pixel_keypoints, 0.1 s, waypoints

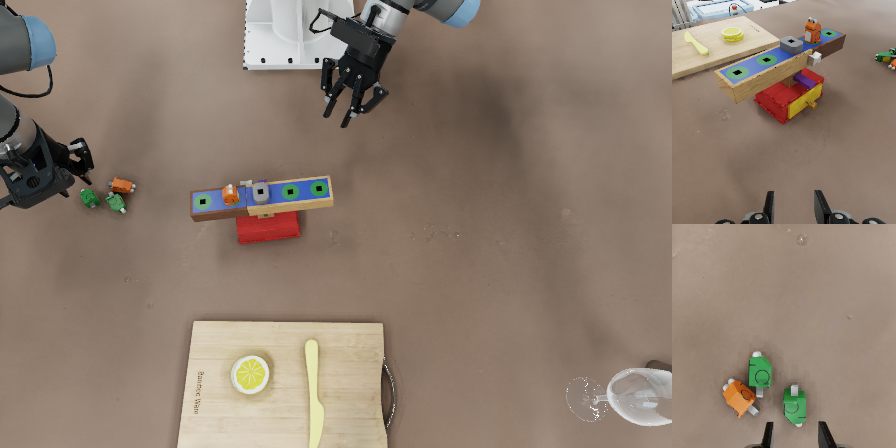R -475 -71 814, -2 32 95, -84 51 -19, 41. L 2 -207 869, -42 80 44, -82 -54 20, 38. Camera 803, 4 -39 -92

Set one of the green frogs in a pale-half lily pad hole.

R205403516258435513230458514 L528254500490331500512351501
